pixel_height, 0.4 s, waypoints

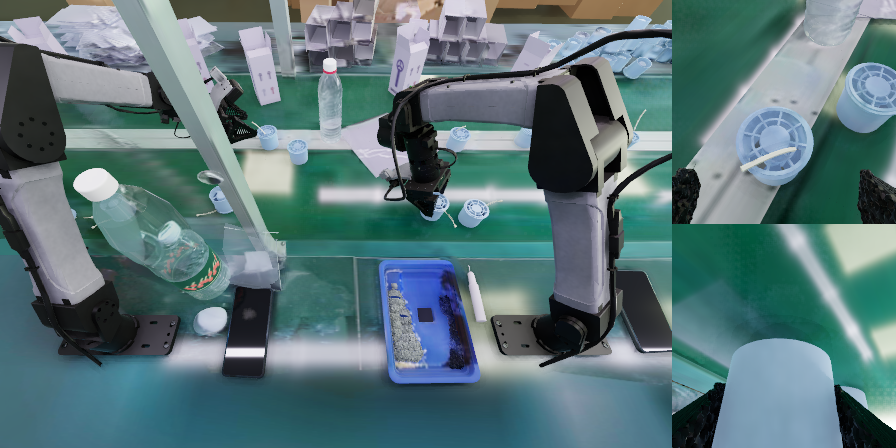R 229 513 365, 37 89 -26, 56 2 83, 50. L -230 463 588, 72 58 38, 47 -2 -88, 80. Camera 556, 0 85 52, 100 0 0

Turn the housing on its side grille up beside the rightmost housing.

R433209030500500498457
